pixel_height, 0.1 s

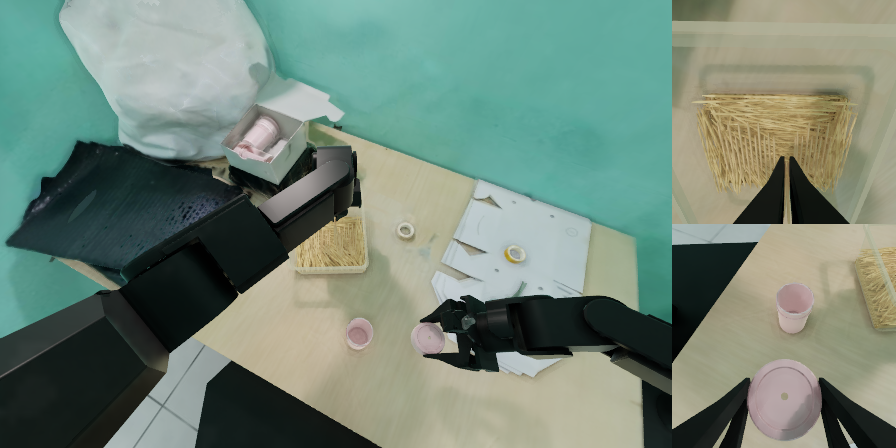R 159 530 84, -70 71 3, 4 0 100, 52. L -1 561 341, 0 100 -2, 100 0 4, 4. Base. Camera 645, 0 87 50, 100 0 0

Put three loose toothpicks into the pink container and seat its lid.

R430338115500500500484 L335214089501500500499 B500500500
